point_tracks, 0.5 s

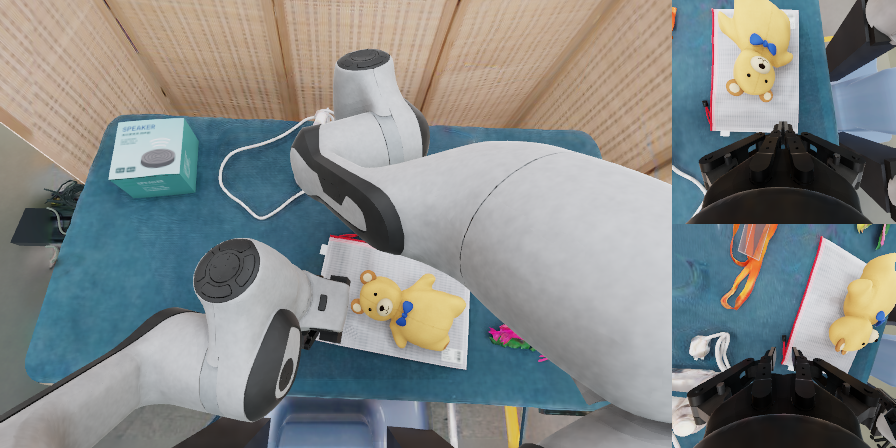R 57 -39 692, 7 54 84, 11 83 -54, 26. L -28 173 603, 24 40 89, -18 92 -36, 1. Camera 754, 0 -36 -93
0: (362.7, 168.1, 0.591)
1: (360.8, 197.7, 0.705)
2: (364.2, 214.9, 0.680)
10: (299.2, 305.1, 0.497)
11: (319.9, 321.9, 0.600)
12: (322.1, 310.4, 0.607)

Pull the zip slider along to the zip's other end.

done
